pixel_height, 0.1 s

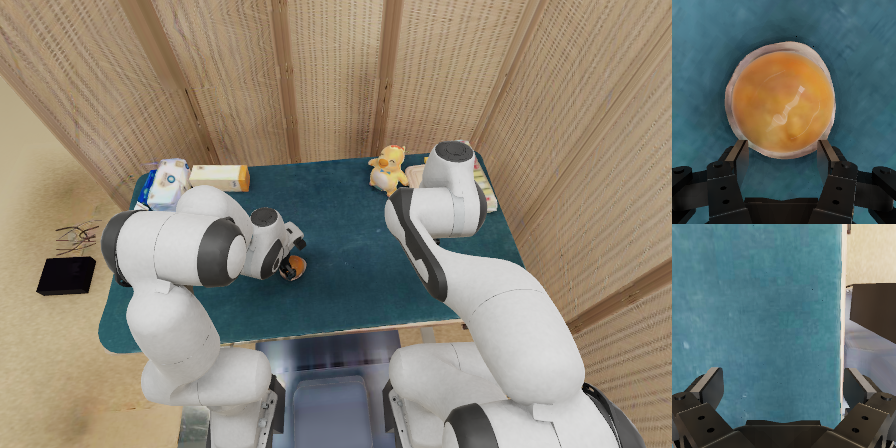R 212 842 485, 0 100 1, 4 1 -100, 85. L -189 1121 529, 2 100 1, 68 0 -74, 50. Camera 1160, -1 85 53, 100 1 0

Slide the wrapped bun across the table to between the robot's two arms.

L299257036498502502501
